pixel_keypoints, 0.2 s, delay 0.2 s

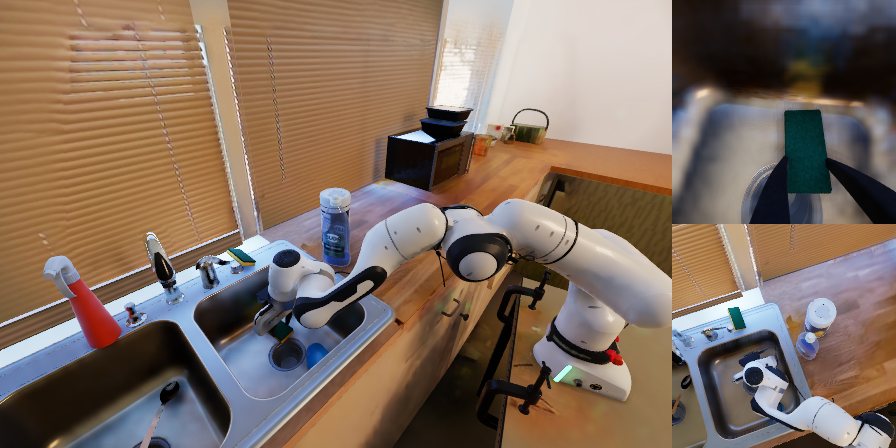R -183 347 938, -18 77 62, 61 -41 68, 47. Camera 855, -1 -87 -49

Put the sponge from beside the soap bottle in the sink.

R445629508435669511448652504
